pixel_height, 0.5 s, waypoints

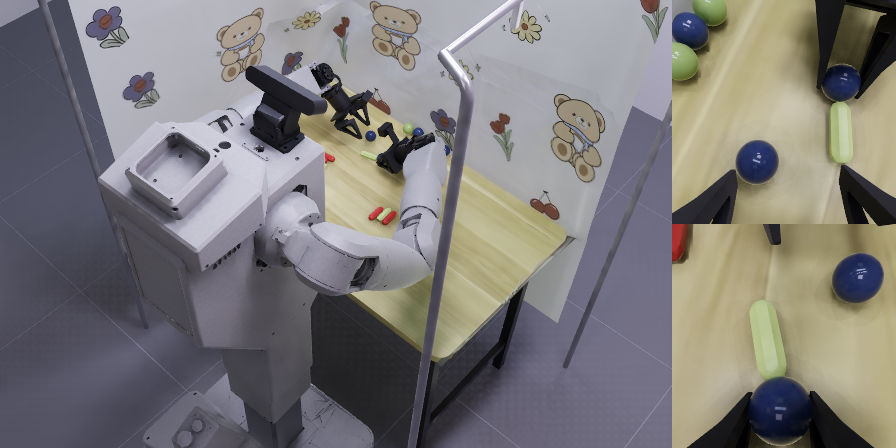R 141 1791 1738, -55 69 47, 65 0 76, 34. L 80 1748 1823, 61 74 -29, -42 -1 -91, 64. Base. Camera 1808, 0 77 64, 100 0 0

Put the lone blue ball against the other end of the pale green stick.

R383160017500500500489 L364125061500499499501
